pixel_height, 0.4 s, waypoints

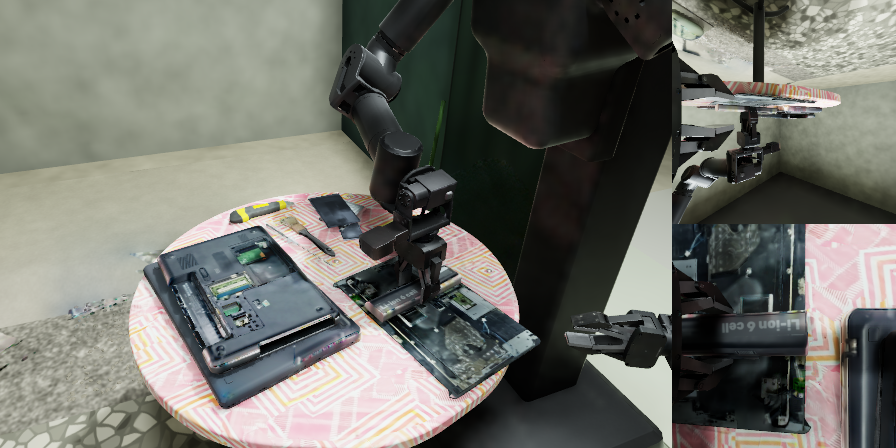R 153 610 732, 0 100 0, -57 0 82, 55. L 410 601 610, -98 0 19, -1 -100 0, 31. Camera 636, 0 54 84, 100 0 0

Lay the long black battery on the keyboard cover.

R416286033500500500547 L578332035500500500499
